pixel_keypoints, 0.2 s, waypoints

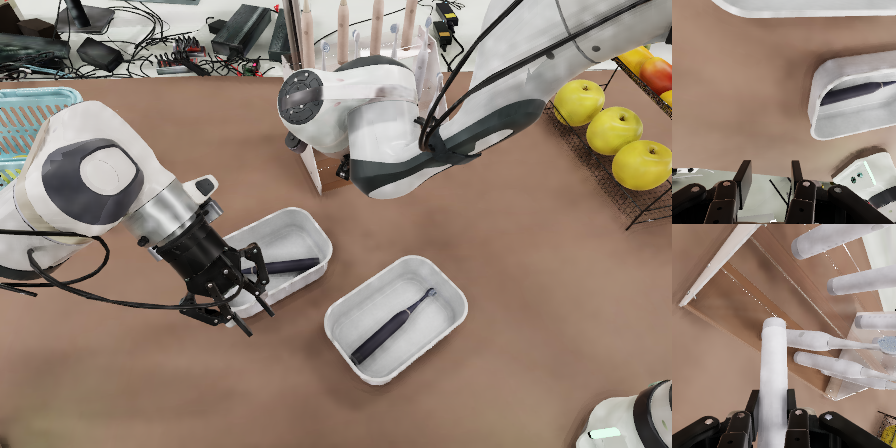R 63 -141 873, 31 5 95, 42 -90 -9, 24. L -117 137 631, 55 75 36, 77 -63 14, 39. Camera 769, 0 -59 -80

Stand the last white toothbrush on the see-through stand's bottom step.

R516374494527399495530384499 L369552502440619503406661502
